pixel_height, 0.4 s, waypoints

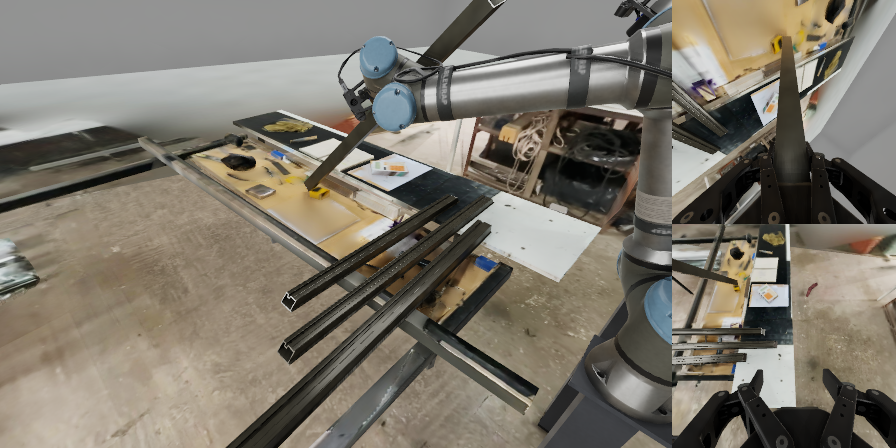R 730 211 1010, -34 88 34, 73 1 69, 88. L 138 283 979, 16 57 81, -48 -67 57, 45. Camera 711, 0 57 82, 100 0 0

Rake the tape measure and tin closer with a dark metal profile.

R595079500 L394102455494501496460
